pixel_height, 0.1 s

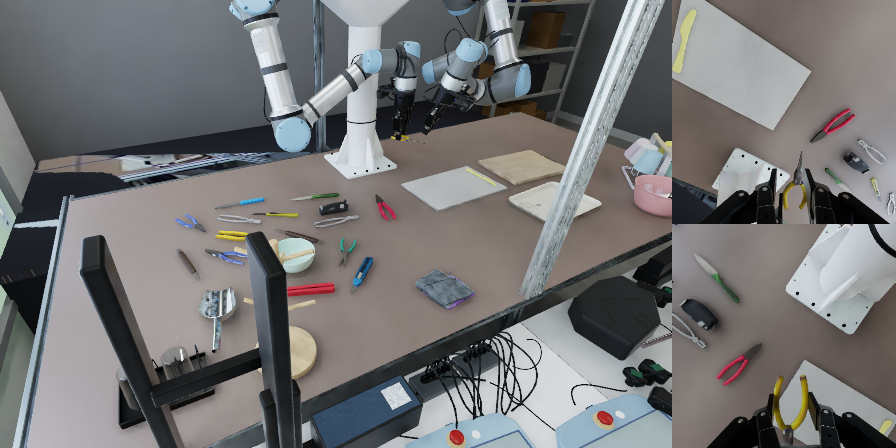R 249 541 1407, 0 100 0, 49 0 87, 46. L 340 503 1365, -28 94 17, -52 0 -85, 36. Camera 789, 0 56 83, 100 0 0

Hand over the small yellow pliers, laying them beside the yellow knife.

R400135247500500500460 L422123310501495501501
